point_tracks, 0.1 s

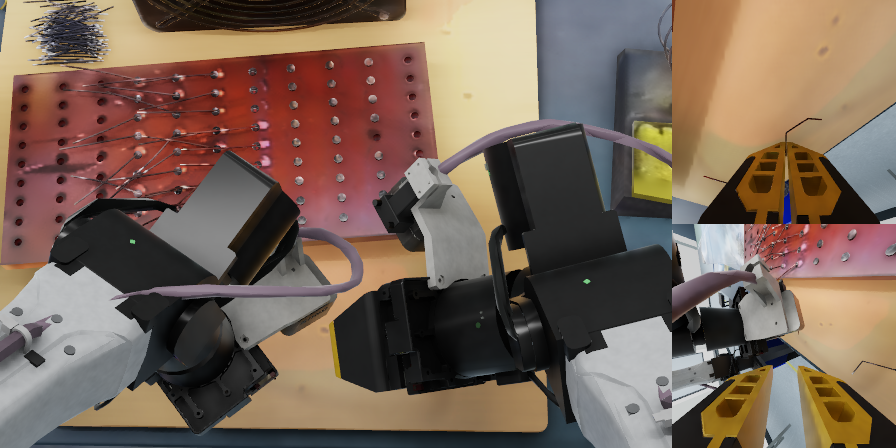R 17 79 766, -70 20 69, 70 0 71, 23. L -88 104 857, 8 29 95, 60 75 -28, 0. Camera 864, -8 -29 -95
0: (509.9, 321.1, 0.683)
1: (338.4, 349.3, 0.751)
2: (383.8, 344.4, 0.781)
10: (181.2, 333.4, 0.743)
11: (222.9, 378.3, 0.854)
12: (207.0, 356.7, 0.860)

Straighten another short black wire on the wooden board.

0: (510.0, 321.1, 0.683)
1: (338.3, 349.3, 0.751)
2: (383.9, 344.4, 0.781)
10: (177.0, 332.8, 0.739)
11: (221.7, 377.1, 0.850)
12: (205.8, 355.4, 0.856)
